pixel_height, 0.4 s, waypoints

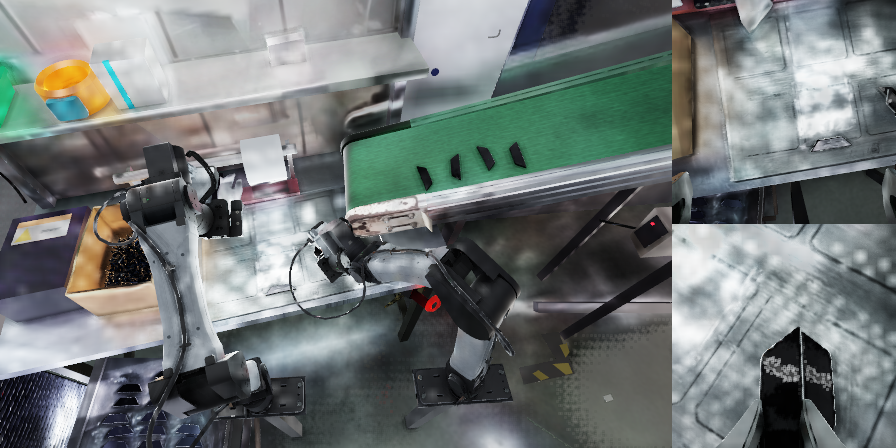R -47 863 467, -43 78 47, 72 -3 70, 20. L -258 606 407, -4 89 46, 100 1 8, 98. Camera 917, -2 83 55, 100 2 0

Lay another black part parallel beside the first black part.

R317261034503496509493 L213225311
